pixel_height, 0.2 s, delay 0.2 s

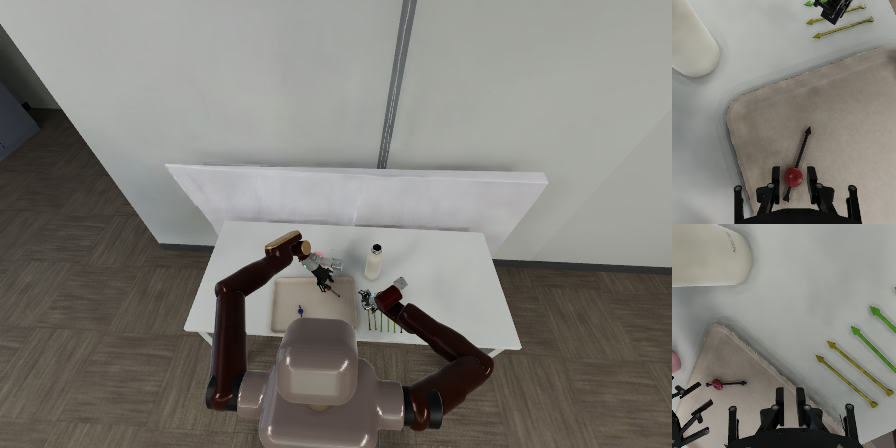R 137 1154 522, -19 91 36, 54 40 -74, 13. L -16 1181 621, 48 87 -16, -32 0 -95, 28. Camera 1232, 1 77 63, 100 -1 0

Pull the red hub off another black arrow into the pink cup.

R362299081494521507499 L329285040499505500499
